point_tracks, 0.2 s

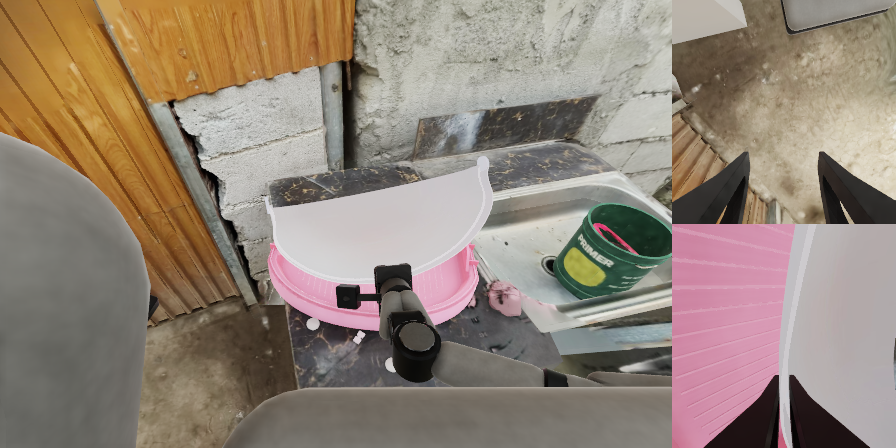R 111 118 704, 1 -11 99, -9 -99 -11, 6. L -329 171 517, 17 71 68, -22 70 -67, 44. Base. Camera 663, -1 -69 -72
0: (398.1, 298.1, 0.585)
1: (388.6, 285.4, 0.705)
2: (387.8, 273.4, 0.702)
10: (69.0, 289.4, 0.435)
11: (110.9, 353.3, 0.496)
12: (137.6, 315.4, 0.538)
base: (0.000, 0.000, 0.000)

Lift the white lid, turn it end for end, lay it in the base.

0: (397.7, 299.4, 0.588)
1: (388.6, 291.8, 0.710)
2: (386.9, 269.1, 0.704)
10: (69.1, 289.4, 0.435)
11: (110.5, 353.9, 0.495)
12: (138.0, 314.9, 0.539)
